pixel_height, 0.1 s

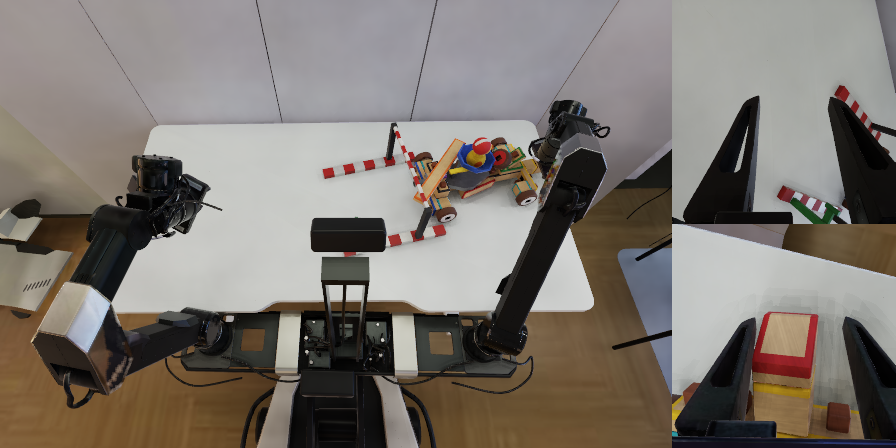R 555 832 621, 28 92 27, 20 22 -95, 53. L -295 645 411, 6 74 67, 49 -60 63, 41. Camera 859, -2 88 47, 100 2 0

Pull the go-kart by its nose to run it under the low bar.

R542164033503500499501 L202198214500500500501
